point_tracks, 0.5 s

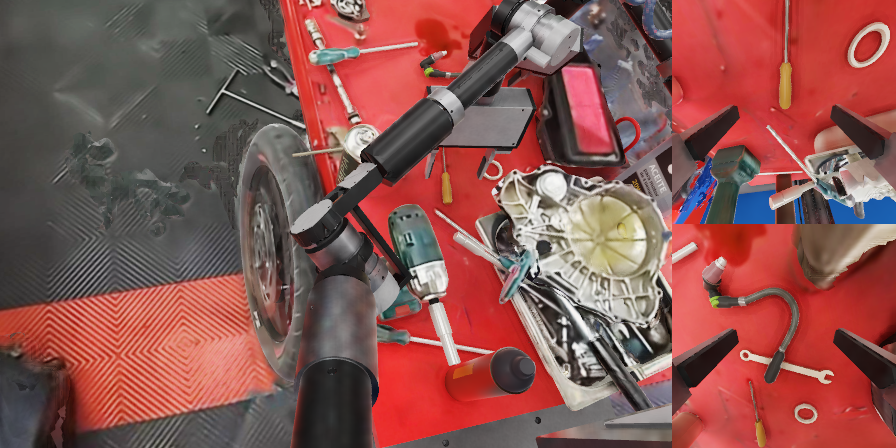R 281 -270 960, -18 18 97, 97 17 15, 82. L 199 -89 881, -5 58 82, 100 1 5, 82. Camera 835, 10 -36 -93
0: (524.3, 42.6, 0.843)
1: (463.6, 70.2, 0.952)
2: (515.5, 82.2, 0.967)
10: (473.5, 118.3, 0.783)
11: (484.6, 171.6, 0.884)
12: (424.7, 170.7, 0.879)

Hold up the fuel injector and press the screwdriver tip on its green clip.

0: (519.3, 50.4, 0.862)
1: (464.1, 77.3, 0.971)
2: (507.3, 87.2, 0.984)
10: (467.0, 125.2, 0.804)
11: (476.0, 177.7, 0.902)
12: (425.9, 177.7, 0.899)
